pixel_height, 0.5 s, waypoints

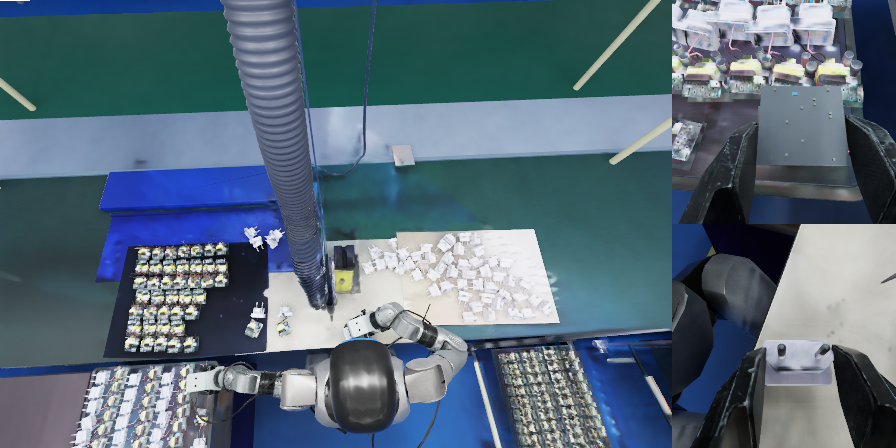R 45 1004 62, -68 69 -26, -35 1 94, 35. L -427 1076 -78, -80 59 -10, -12 0 99, 46. Camera 1064, 0 92 40, 100 0 0

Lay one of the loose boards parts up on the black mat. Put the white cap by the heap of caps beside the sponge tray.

R349333060500500500465 L192374037454540511454
